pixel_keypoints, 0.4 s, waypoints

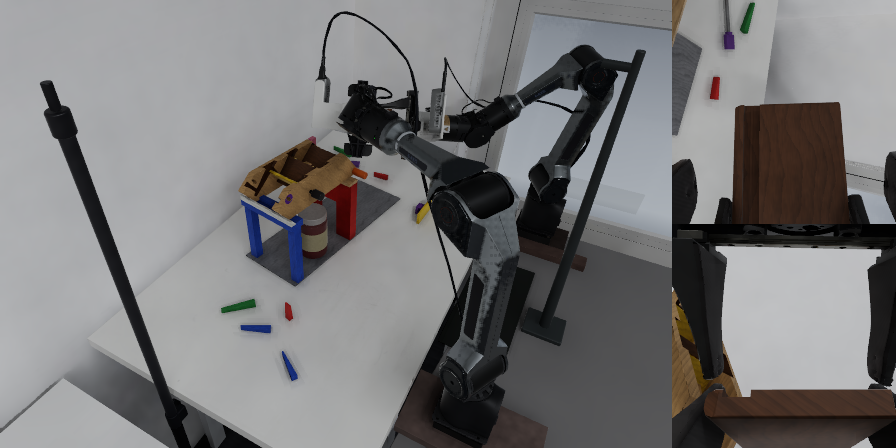R 91 -212 1008, -98 -2 -22, 6 -98 -19, 63. L 51 -213 991, 7 -16 98, 8 -98 -17, 85. Camera 775, 0 -78 -63

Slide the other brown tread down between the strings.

R595357501542367498543337505 L524346535528309530522388532
